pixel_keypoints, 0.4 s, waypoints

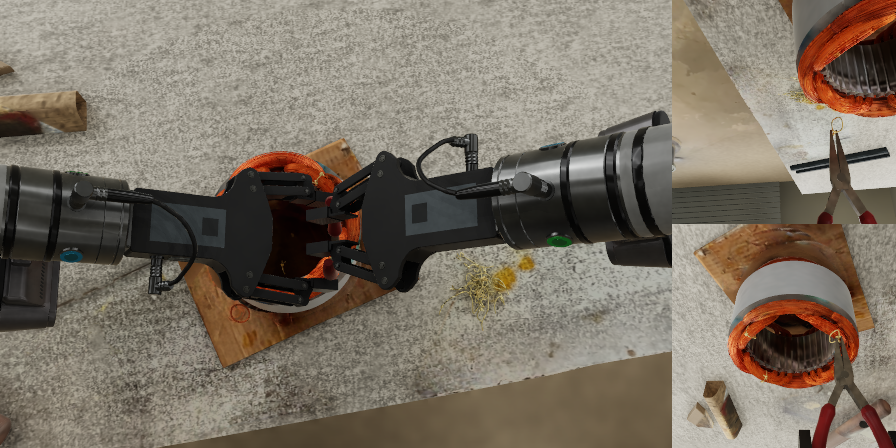R -6 6 542, -79 13 61, 1 98 -20, 16. L -14 13 566, 90 10 42, 2 -98 21, 56. Camera 777, 0 -23 -97

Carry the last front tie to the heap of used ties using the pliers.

R645472502492473502492540504 L316494493482467486482568496
